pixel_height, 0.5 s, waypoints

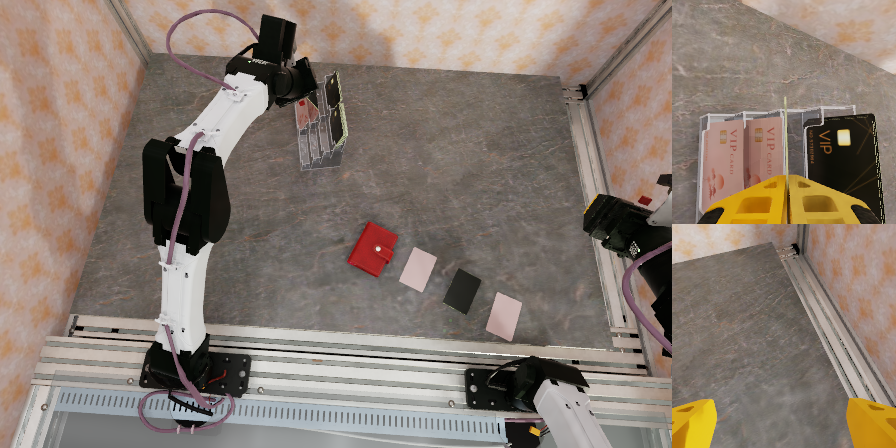R 436 499 219, 31 58 75, 93 0 -38, 66. L -58 656 594, 31 73 61, 88 -46 11, 0. Camera 780, 1 93 37, 100 -1 0

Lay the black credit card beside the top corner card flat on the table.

R629213281500500500501 L306078149503500499499
